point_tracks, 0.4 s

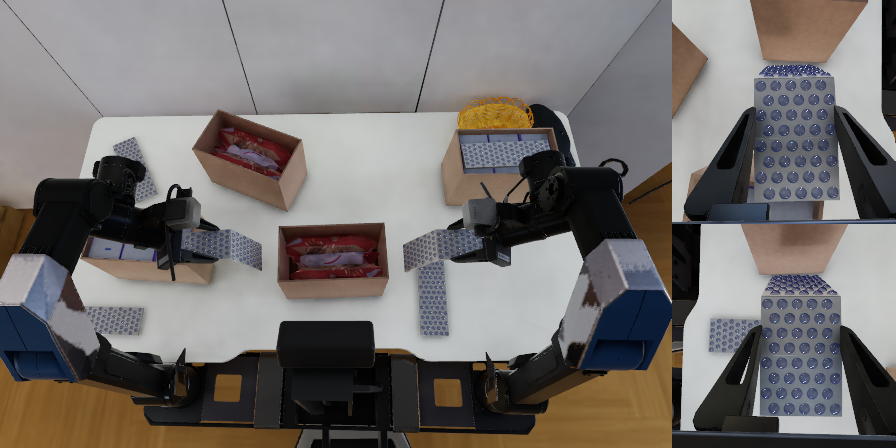R 210 33 725, -68 27 68, 1 -92 38, 55. L -220 35 729, 71 24 67, 8 91 -41, 55. Camera 861, -2 -38 -92
0: (524.3, 224.2, 0.643)
1: (458.4, 263.5, 0.710)
2: (454.2, 222.9, 0.739)
10: (141.5, 228.0, 0.649)
11: (210.1, 264.0, 0.714)
12: (211.9, 224.2, 0.744)

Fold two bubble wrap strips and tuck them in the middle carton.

0: (517.0, 220.0, 0.639)
1: (451.5, 258.4, 0.706)
2: (446.5, 223.5, 0.730)
10: (144.9, 231.1, 0.644)
11: (213.6, 265.1, 0.710)
12: (216.5, 230.4, 0.735)
